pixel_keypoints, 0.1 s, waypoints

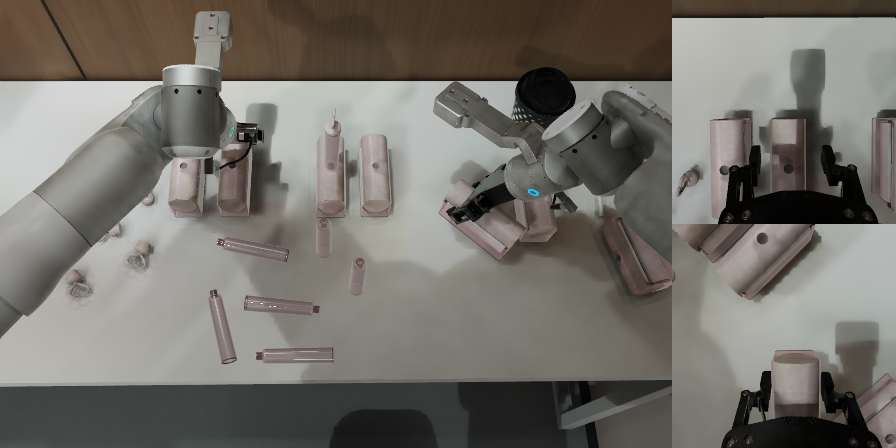R 184 -33 880, -29 16 94, 68 -65 32, 46. L -150 -123 898, -2 -4 100, 100 0 2, 57. Camera 872, 2 -42 -91

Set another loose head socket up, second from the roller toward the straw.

R661417513613452523624440505 L380357500422372500365371500
